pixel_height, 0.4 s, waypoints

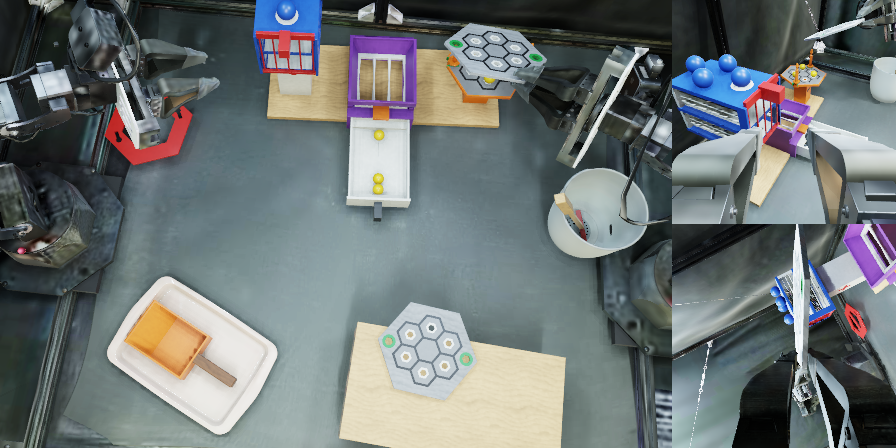R 236 655 389, -78 18 59, -10 91 -41, 4. L -151 646 393, 87 27 40, 42 0 -91, 29. Camera 916, 1 96 30, 100 -1 0

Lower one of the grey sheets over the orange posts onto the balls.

R535049229546488491496 L204070270500500500501
